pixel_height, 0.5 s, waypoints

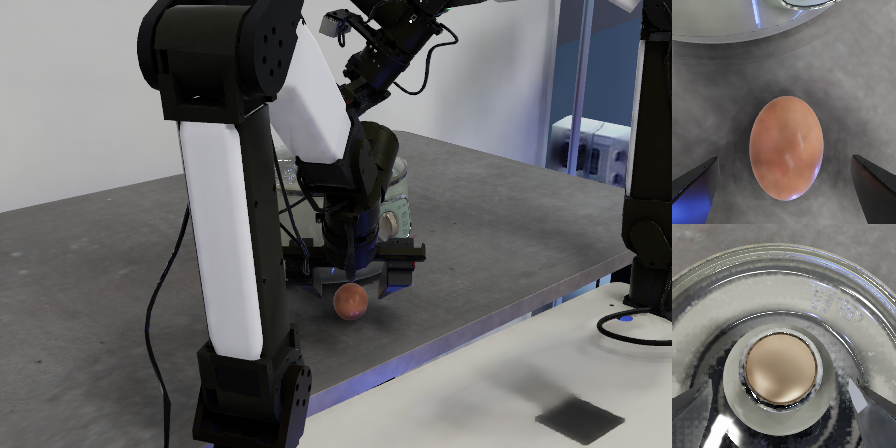R -4 259 1082, -58 78 21, 35 1 94, 69. L 17 414 882, 1 83 55, 100 0 -2, 67. Camera 457, 0 35 94, 100 0 0

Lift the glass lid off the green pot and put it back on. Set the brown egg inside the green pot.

R321134182501500501457 L351300023502505500479
